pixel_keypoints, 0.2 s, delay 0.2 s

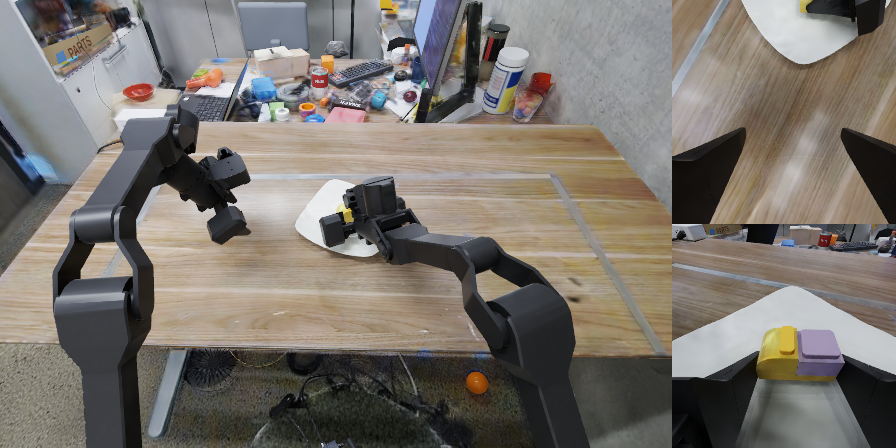R 37 -21 830, -32 -23 92, 93 -27 26, 61. L -194 -18 724, 38 42 83, 45 70 -56, 86. Camera 622, -1 -68 -73

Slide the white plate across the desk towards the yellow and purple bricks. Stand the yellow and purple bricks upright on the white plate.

R538508507496497503536480509 L362441500411515500396460500
